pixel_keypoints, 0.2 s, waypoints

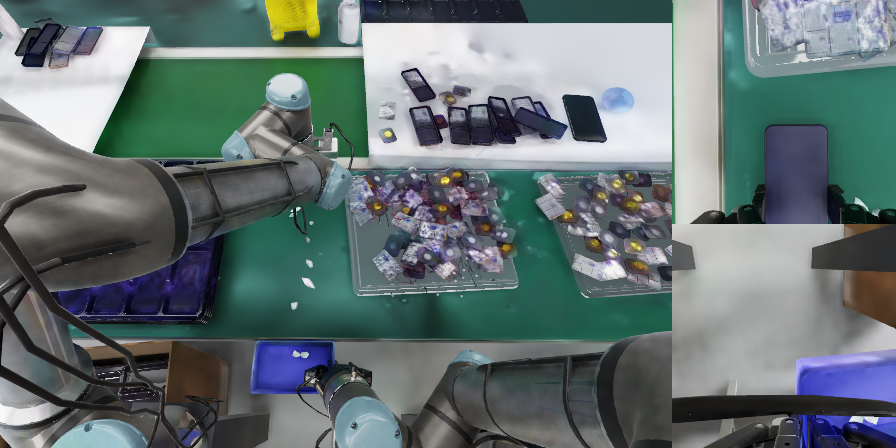R -7 295 722, -16 12 98, -99 -8 -15, 7. L -84 -93 890, 0 46 89, -1 89 -46, 52. Camera 763, 0 -46 -89

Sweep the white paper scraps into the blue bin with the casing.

R507742500501713499492713500 L462419480466482481467441485
